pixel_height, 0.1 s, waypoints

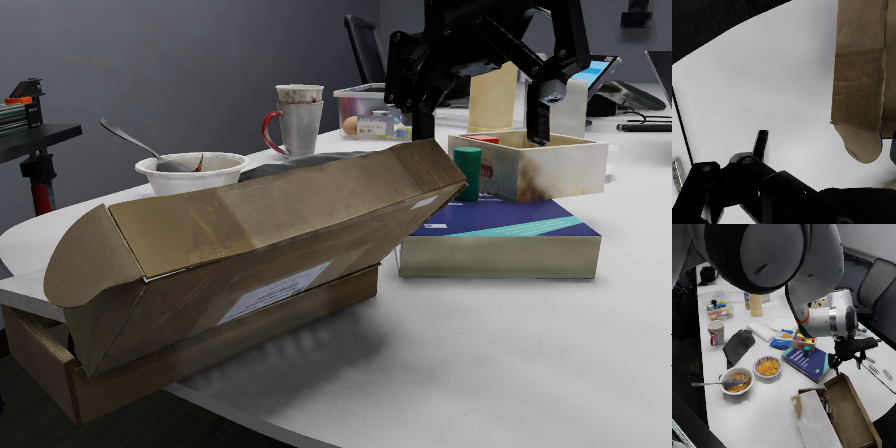R 100 74 404, 0 93 -38, -72 26 65, 88. Camera 210, 0 30 96, 100 0 0

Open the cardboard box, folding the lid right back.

R504179120509499505500
